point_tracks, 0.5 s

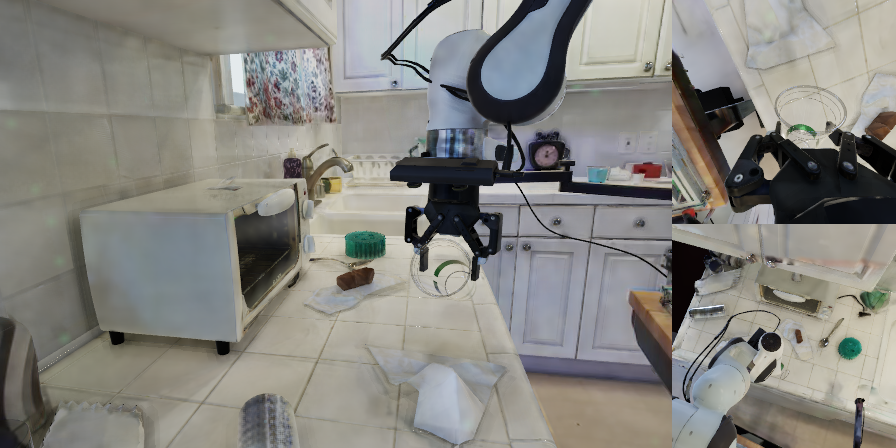R 176 77 619, -1 98 18, -83 -10 54, 78. Camera 301, -3 -97 -23
0: (452.8, 196.8, 0.598)
1: (480.6, 278.8, 0.592)
2: (418.9, 268.2, 0.645)

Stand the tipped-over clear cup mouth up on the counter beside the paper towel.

0: (447.9, 181.7, 0.671)
1: (477.7, 253.6, 0.647)
2: (416.9, 251.4, 0.668)
